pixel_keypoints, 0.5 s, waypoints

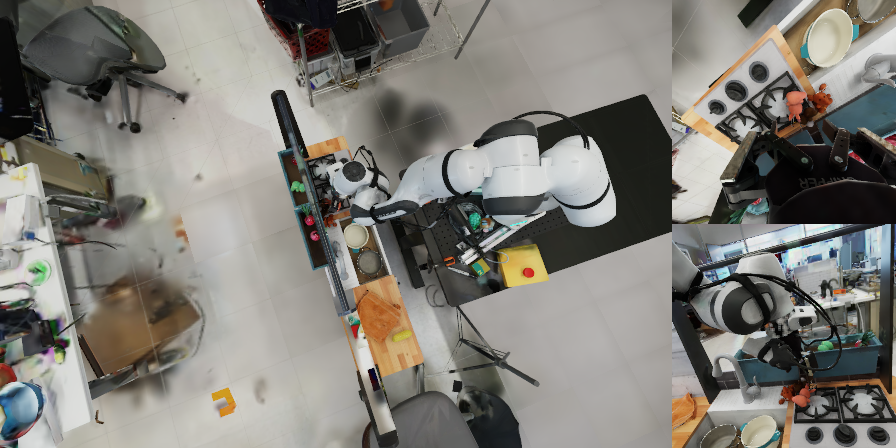R -3 -111 1142, -17 14 97, -29 94 -19, 81. Camera 1360, 0 -16 -99

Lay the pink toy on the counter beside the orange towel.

R504458521503453517497482522
